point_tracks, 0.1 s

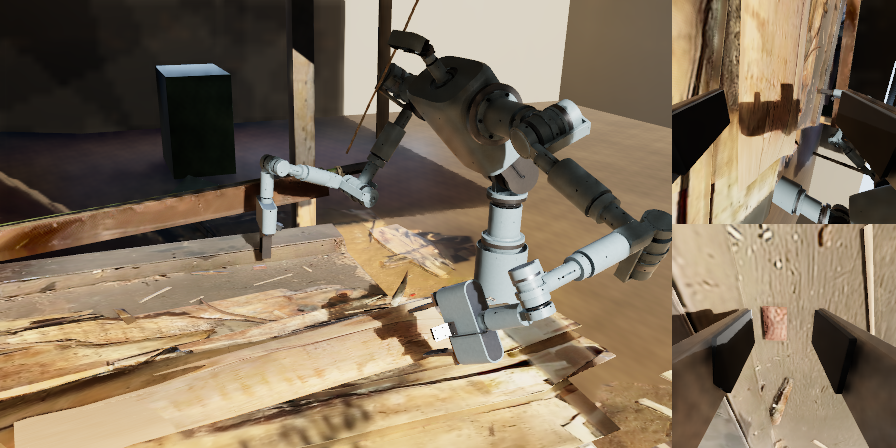R -236 92 2213, -6 94 34, 26 34 -90, 47. L 183 223 1384, -54 24 80, -32 -95 7, 88. Camera 906, 0 -94 -34
0: (266.0, 217.6, 2.172)
1: (263.5, 247.8, 2.243)
2: (266.8, 255.4, 2.183)
10: (464.4, 324.1, 1.288)
11: (415.7, 306.3, 1.388)
12: (432.6, 355.8, 1.380)

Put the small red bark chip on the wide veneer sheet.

0: (265.4, 215.1, 2.185)
1: (263.3, 245.5, 2.255)
2: (266.5, 252.7, 2.195)
10: (464.3, 324.1, 1.288)
11: (415.7, 306.2, 1.388)
12: (432.6, 355.9, 1.380)
